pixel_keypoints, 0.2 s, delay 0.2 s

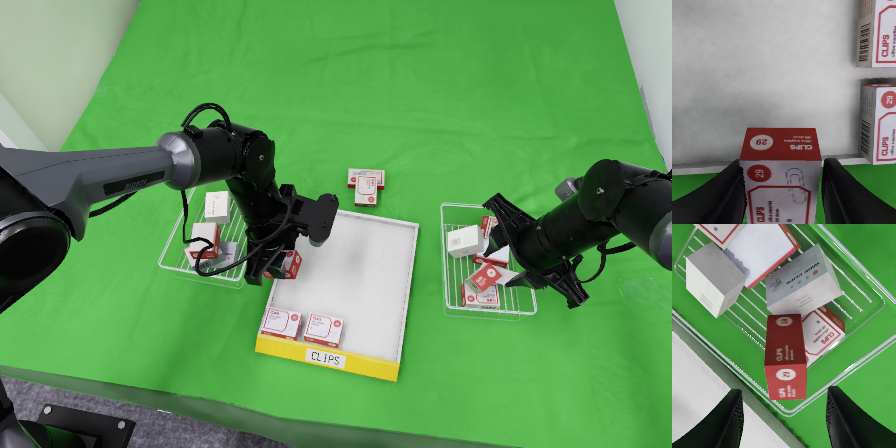R 234 57 628, -19 37 91, 59 78 -20, 43. L -77 54 688, 15 62 77, -24 78 -58, 37. Camera 689, 0 -52 -85

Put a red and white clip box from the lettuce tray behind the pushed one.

R720521502652543500680593501 L451509476451598492459557483
